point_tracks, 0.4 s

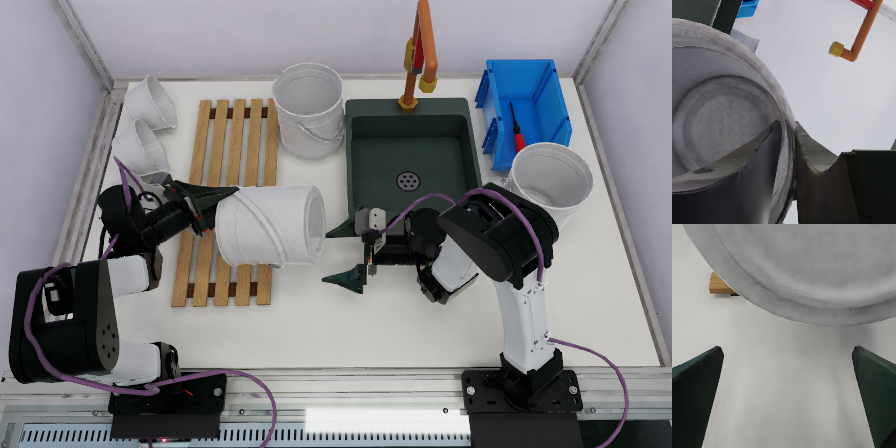R -13 61 966, -100 -1 7, 4 -90 43, 86. L -185 -57 902, 74 -53 42, -19 -76 -62, 7. Camera 943, -1 -48 -88
0: (392.9, 257.1, 0.958)
1: (327.9, 282.9, 0.943)
2: (330.4, 230.7, 0.989)
10: (171.8, 228.0, 0.851)
11: (228.7, 185.8, 0.893)
12: (233.5, 198.0, 0.910)

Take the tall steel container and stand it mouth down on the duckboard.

0: (391.7, 259.9, 0.966)
1: (326.0, 282.7, 0.956)
2: (331.9, 232.5, 1.008)
10: (173.3, 233.6, 0.857)
11: (232.3, 196.2, 0.904)
12: (236.0, 205.8, 0.914)
